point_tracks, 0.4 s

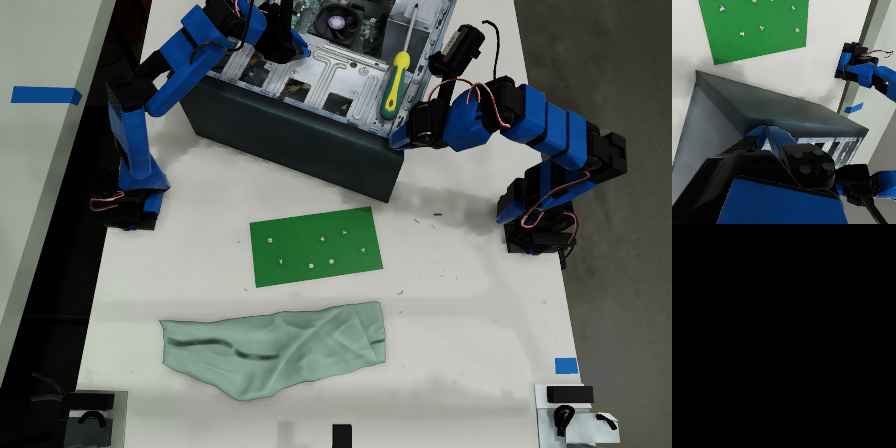R 69 -109 569, -67 15 73, -75 -12 -66, 0. L -53 -268 636, 52 -11 85, 40 91 -12, 5. Camera 678, 4 -34 -94
0: (469.7, 110.6, 0.481)
1: (393.2, 143.2, 0.575)
2: (383.1, 139.5, 0.562)
10: (242.8, 17.2, 0.534)
11: (303.2, 48.7, 0.634)
12: (296.5, 34.0, 0.638)

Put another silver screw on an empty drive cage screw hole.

0: (467.6, 113.5, 0.490)
1: (392.7, 145.2, 0.584)
2: (382.7, 141.6, 0.571)
10: (243.4, 11.7, 0.539)
11: (301.1, 42.9, 0.641)
12: (295.7, 31.4, 0.644)
